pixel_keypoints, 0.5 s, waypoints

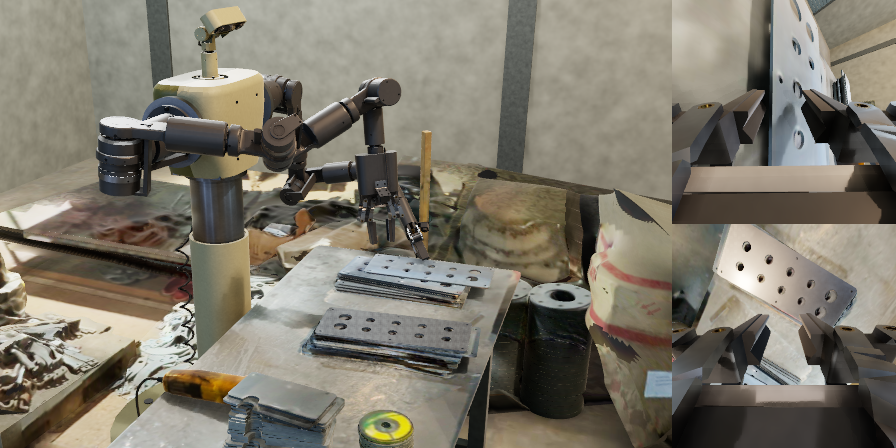R 109 31 1800, 8 98 20, -97 13 -22, 31. L 260 104 2210, 31 78 -55, -20 -51 -84, 38. Camera 900, 0 -94 -34

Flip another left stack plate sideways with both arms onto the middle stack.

R541447500557519500533523499 L573509497587553500588562492
